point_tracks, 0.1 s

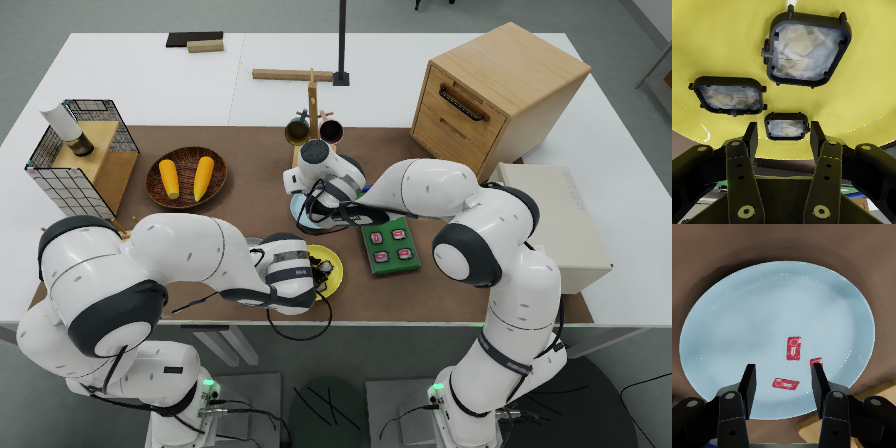R -64 -72 1196, -2 29 96, -84 -52 14, 47. L -42 134 1115, 53 12 84, -56 -70 45, 48. Camera 1037, 2 -53 -85
0: (315.3, 187.5, 1.081)
1: (325.0, 207.1, 1.191)
2: (307.9, 196.6, 1.200)
10: (298.0, 267.2, 1.014)
11: (316.3, 259.6, 1.130)
12: (328.4, 276.5, 1.100)

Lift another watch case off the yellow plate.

0: (311.1, 187.8, 1.094)
1: (320.2, 206.8, 1.205)
2: (303.2, 196.6, 1.213)
10: (297.6, 267.4, 1.017)
11: (315.6, 259.5, 1.134)
12: (327.8, 276.4, 1.104)
